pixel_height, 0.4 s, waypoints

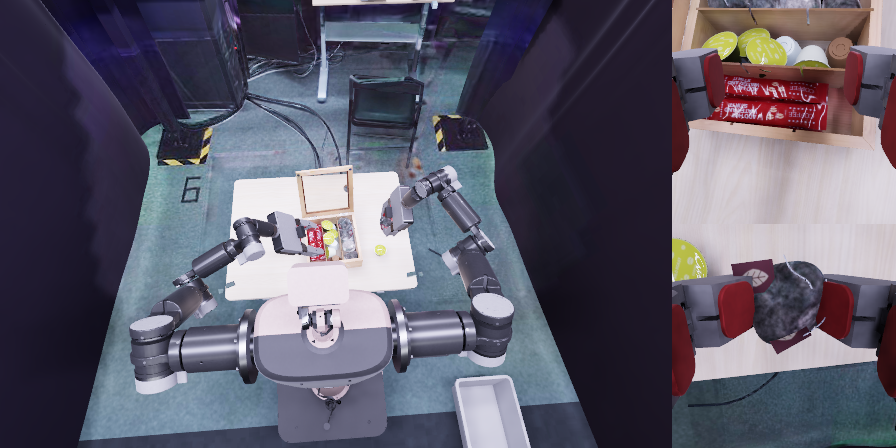R 209 1348 718, -15 96 23, -3 -23 97, 27. L -80 1318 623, 48 83 27, 24 17 -95, 91. Camera 1466, 0 88 47, 100 0 0

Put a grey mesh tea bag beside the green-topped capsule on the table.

R386229050499499500499 L316240148500500500499
